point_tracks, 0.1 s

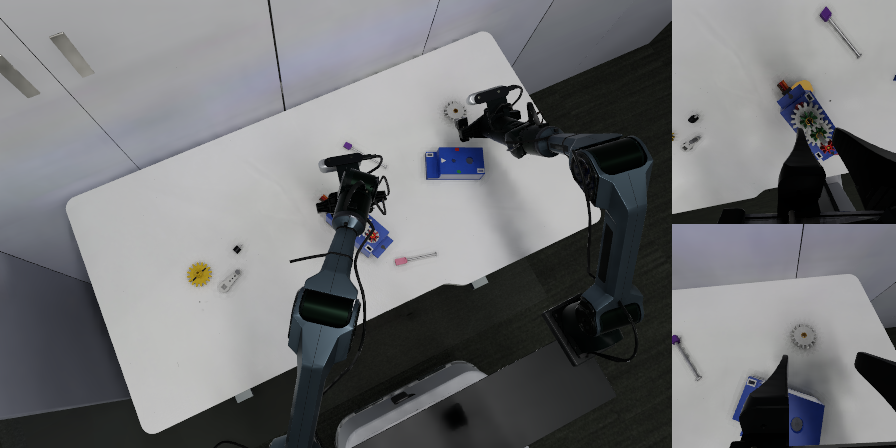R 333 -254 1243, -22 -37 90, 94 -33 9, 85. L 27 -36 1142, -6 14 99, 98 -19 8, 38. Camera 1229, 2 -26 -96
0: (500.5, 128.1, 1.135)
1: (455.2, 124.6, 1.239)
2: (495.3, 110.9, 1.248)
10: (353.3, 197.2, 1.024)
11: (361.3, 205.0, 1.145)
12: (335.5, 209.9, 1.140)

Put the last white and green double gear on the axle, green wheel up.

0: (495.5, 125.1, 1.163)
1: (450.2, 119.2, 1.262)
2: (489.5, 105.4, 1.273)
10: (353.3, 197.2, 1.024)
11: (361.4, 205.0, 1.145)
12: (335.4, 209.9, 1.140)
